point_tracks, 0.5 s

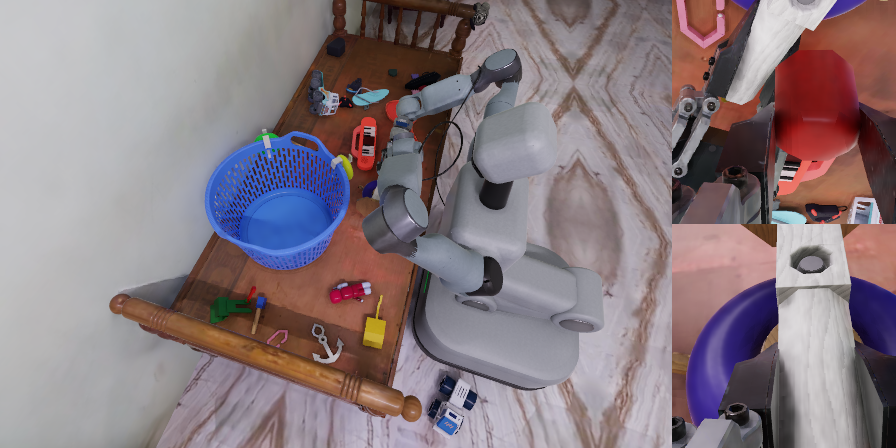R 193 -179 1355, -33 95 2, -92 -32 20, 27. L 178 -195 1260, -6 1 100, -99 10 -7, 30. Camera 1180, 0 -51 -86
0: (394.2, 150.7, 1.353)
1: (389.9, 181.0, 1.350)
2: (378.7, 177.5, 1.360)
10: (391.3, 165.6, 1.141)
11: (377.3, 172.1, 1.259)
12: (390.5, 170.8, 1.262)

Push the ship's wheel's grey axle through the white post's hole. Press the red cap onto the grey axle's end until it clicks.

0: (393.8, 152.9, 1.364)
1: (386.4, 181.9, 1.364)
2: (381.5, 180.3, 1.368)
10: (390.3, 169.1, 1.154)
11: (380.9, 174.7, 1.273)
12: (386.1, 174.2, 1.274)
